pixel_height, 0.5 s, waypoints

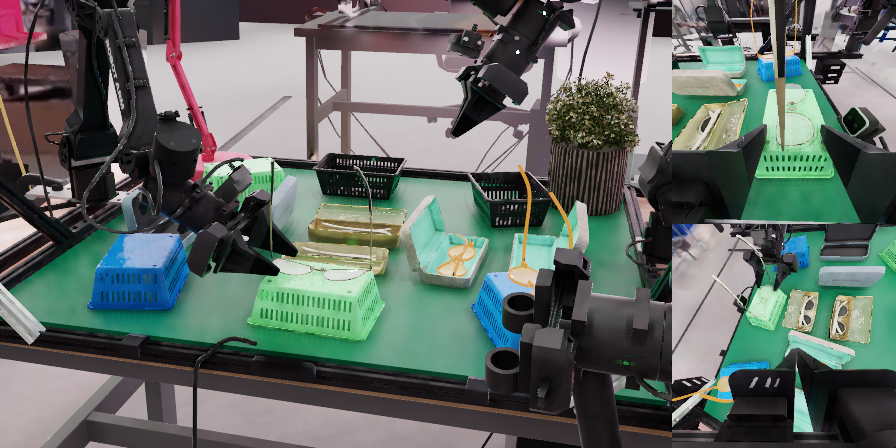R 168 274 1092, -57 80 -19, -6 19 98, 0. L -72 416 974, 86 42 -28, -31 0 -95, 61. Camera 485, 0 35 94, 100 0 0

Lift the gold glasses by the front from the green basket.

R459129212500500500500 L285265063500500500501
